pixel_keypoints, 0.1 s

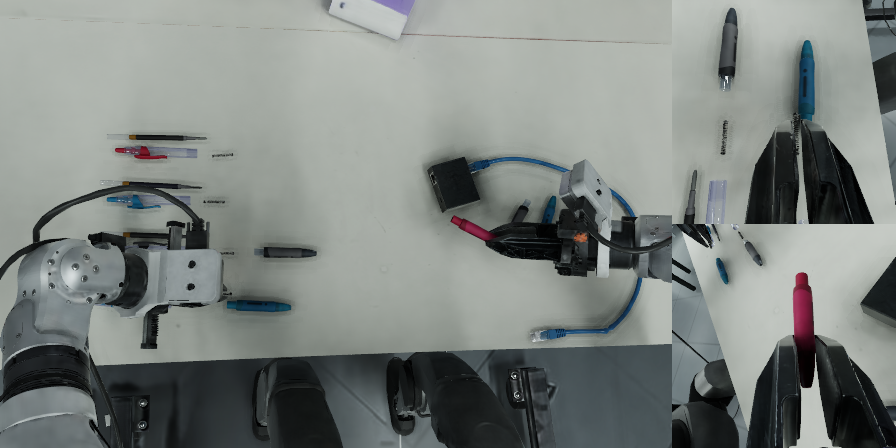R 173 16 662, -91 -4 40, 34 -63 70, 10. L -125 72 650, 59 18 79, 1 97 -23, 3. Camera 701, 14 -20 -97

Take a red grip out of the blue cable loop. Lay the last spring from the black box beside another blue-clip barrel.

R784529495659529499662510488 L257598509357630509358603507
